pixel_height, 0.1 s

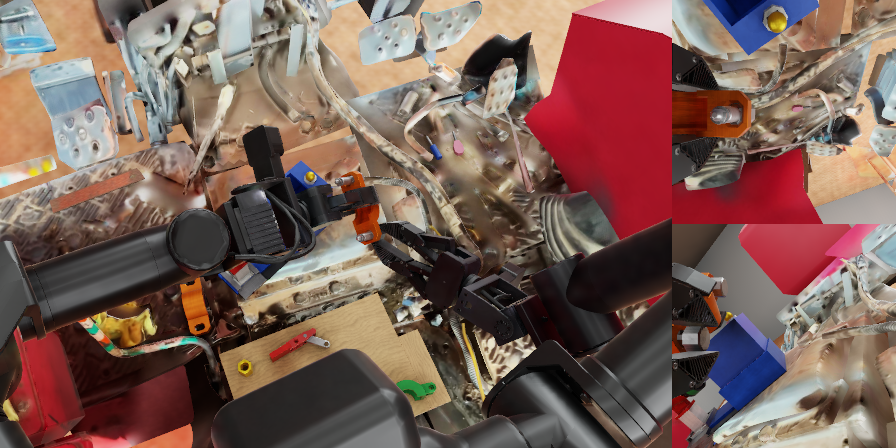R 76 940 437, -73 25 63, -29 73 -62, 23. L 43 915 486, 60 65 47, 73 -68 0, 38. Camera 1167, 0 90 44, 100 0 0

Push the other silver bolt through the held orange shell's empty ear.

R381236232500500501477 L363201252500500500462
